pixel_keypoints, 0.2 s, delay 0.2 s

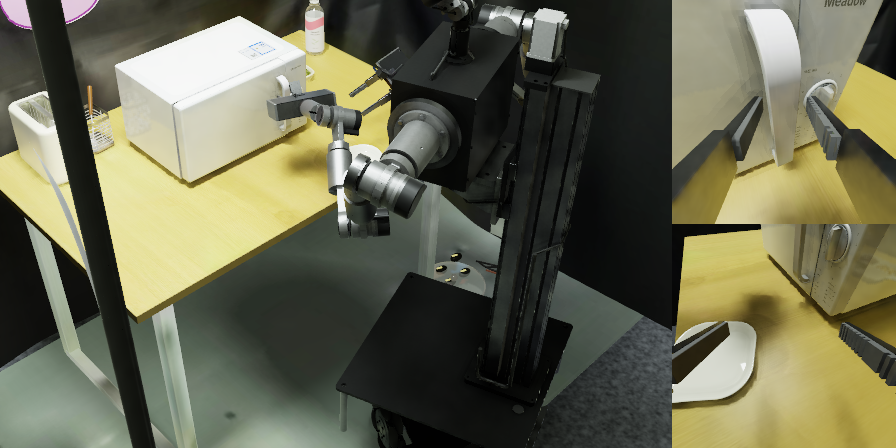R 65 -330 2384, -82 56 11, -31 -61 73, 92. L -130 -337 2329, -33 -28 90, 94 -22 27, 36. Base. Head -8 42. Camera 1377, 0 -77 -63

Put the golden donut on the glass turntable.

R560282500532336499517303501 L467330476466316478442323477 B500500500
